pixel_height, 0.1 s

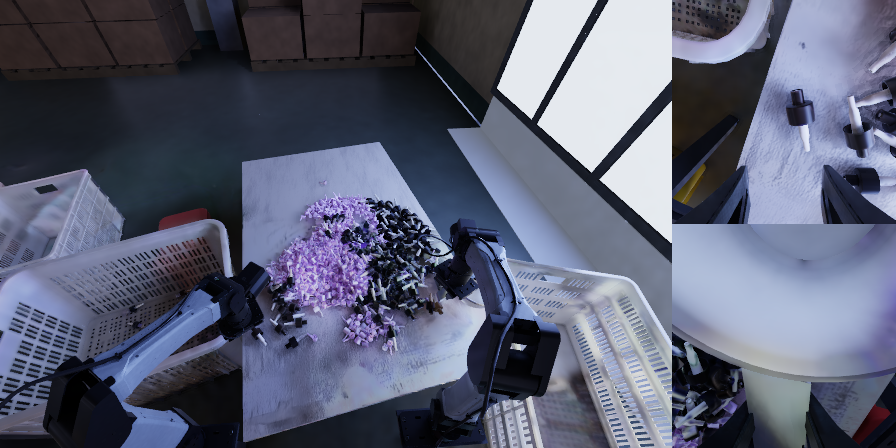R 304 706 363, 0 100 1, 49 1 -87, 24. L -261 733 280, -14 98 11, 83 5 56, 44. Camera 856, -1 75 67, 100 2 0

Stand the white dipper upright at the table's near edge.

R421302152497468501476 L251327091492484488499
